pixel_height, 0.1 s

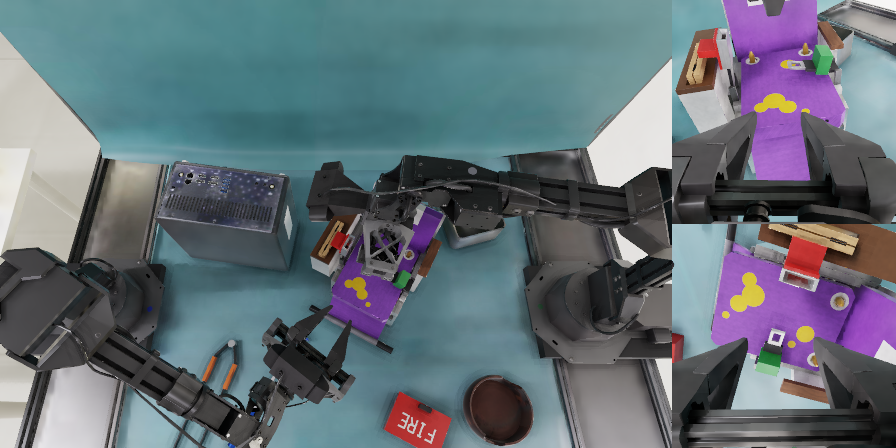R 61 620 244, -14 99 -1, 20 4 98, 50. L -1 678 139, 56 21 80, 80 10 -59, 34. Camera 860, 0 91 42, 100 0 0

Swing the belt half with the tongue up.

R416268227490461506501 L373309175505488506501
